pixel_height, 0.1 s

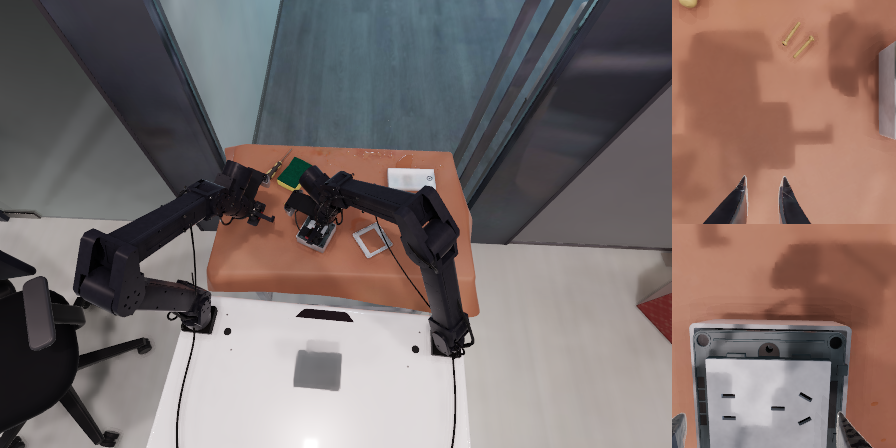R -39 914 464, -23 97 10, 43 1 90, 73. L -207 858 478, 16 91 37, 91 1 -42, 15. Camera 979, 1 89 46, 100 -1 0

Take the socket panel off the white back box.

R317227055500501500501 L255212122502500499499
